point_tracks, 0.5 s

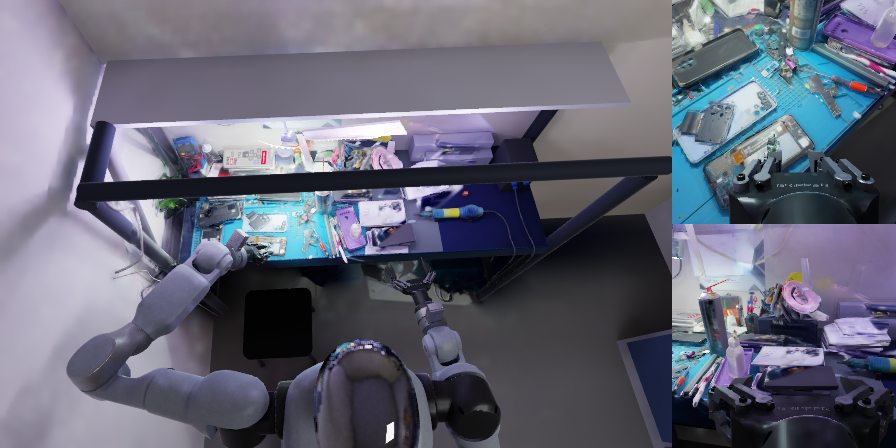R 228 120 1247, -21 -73 65, 98 -18 12, 102. L -232 88 1319, 36 -4 93, 78 57 -28, 32. Camera 1302, 0 -42 -91
0: (418.6, 292.0, 1.170)
1: (387.8, 264.3, 1.240)
2: (423.5, 257.3, 1.254)
10: (248.8, 253.5, 1.207)
11: (274.2, 254.0, 1.312)
12: (263.3, 245.2, 1.326)

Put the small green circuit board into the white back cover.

10: (244.2, 245.9, 1.230)
11: (269.7, 250.2, 1.333)
12: (260.6, 240.3, 1.348)
